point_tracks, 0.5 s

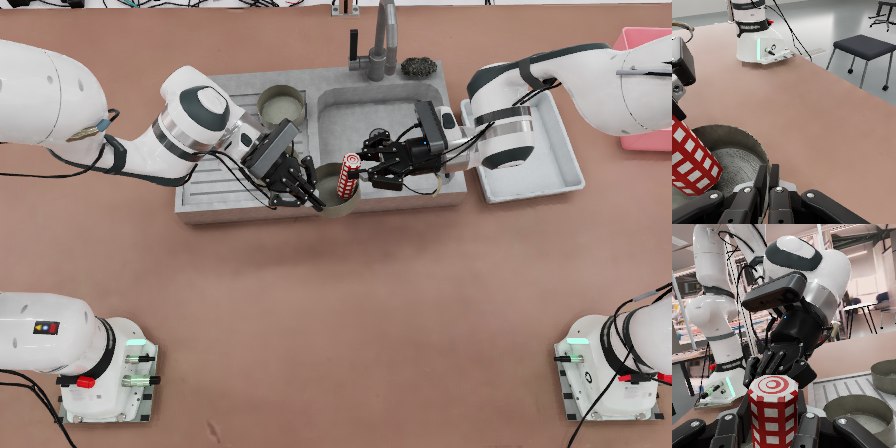R 30 -113 898, -99 16 -4, -15 -83 53, 39. L -36 -38 920, 72 63 31, -55 78 -29, 7. Camera 1037, -1 -36 -93
0: (410.7, 157.5, 0.903)
1: (354.0, 178.3, 0.882)
2: (348.9, 155.6, 0.914)
10: (273.1, 165.8, 0.882)
11: (314.2, 210.3, 0.916)
12: (321.8, 200.0, 0.924)

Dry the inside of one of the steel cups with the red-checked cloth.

0: (391.4, 163.8, 0.904)
1: (333.0, 178.5, 0.896)
2: (331.4, 170.7, 0.907)
10: (273.5, 167.0, 0.882)
11: (315.4, 210.4, 0.916)
12: (321.1, 202.9, 0.921)
